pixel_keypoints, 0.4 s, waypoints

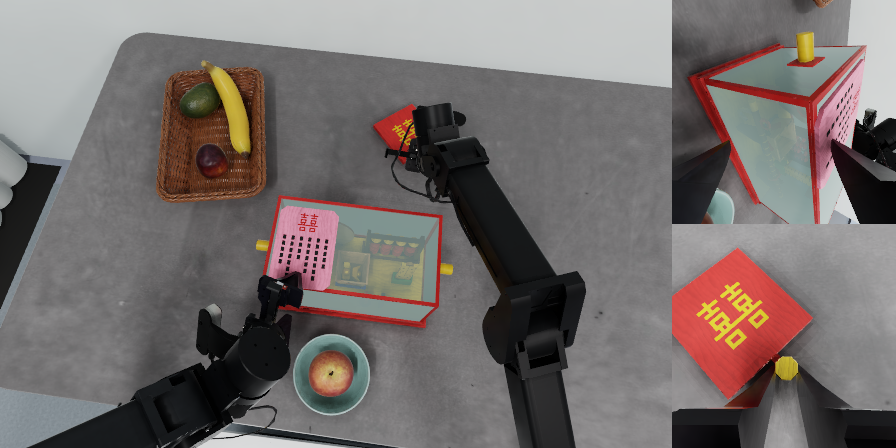R 185 -132 861, 12 -20 97, 98 19 -8, 16. L -67 114 649, 31 -46 84, 23 -82 -53, 84. Camera 765, 0 -38 -92

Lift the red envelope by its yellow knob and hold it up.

R599405494586397494598401495 L415725488459597491446675492
